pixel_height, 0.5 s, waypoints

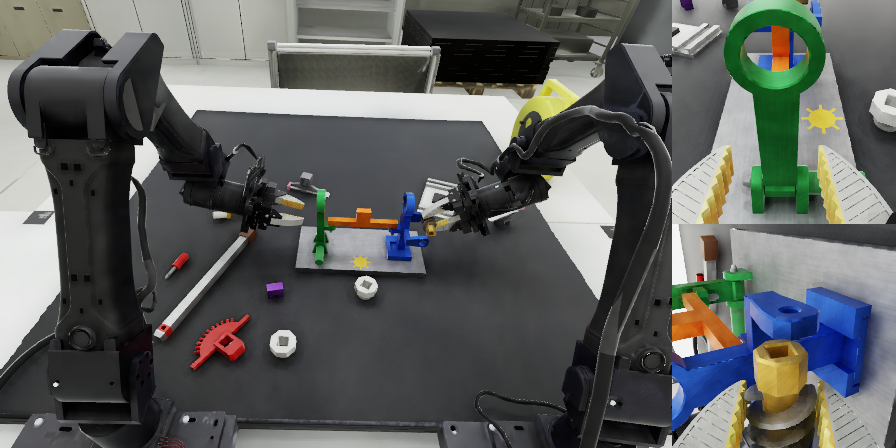R 198 433 519, -87 49 3, 49 87 -1, 27. L -58 421 517, 96 26 1, 0 1 -100, 35. Camera 522, 2 65 76, 100 -4 0

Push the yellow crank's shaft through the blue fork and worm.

R428224083499498498473 L297212101500500500501
